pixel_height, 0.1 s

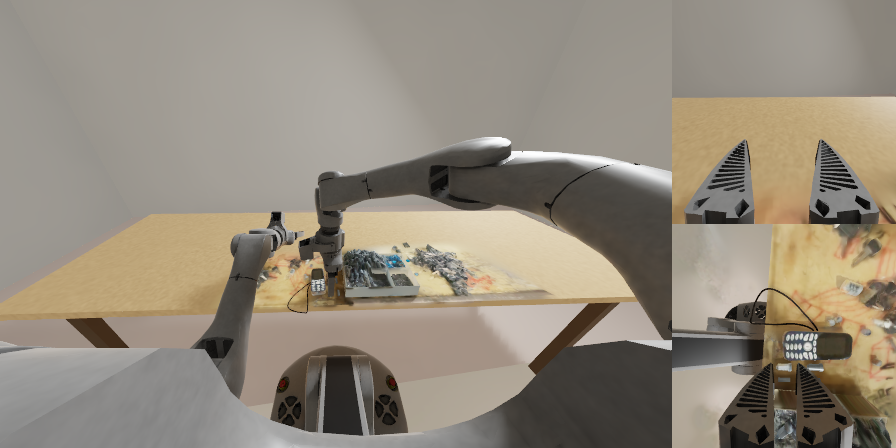R -17 521 477, 0 100 0, -13 0 99, 41. L -213 462 750, 0 45 89, 100 -1 1, 119. Base. Camera 554, 0 48 88, 100 -1 0

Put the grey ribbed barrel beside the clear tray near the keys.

R330289030500500500501 B500500500
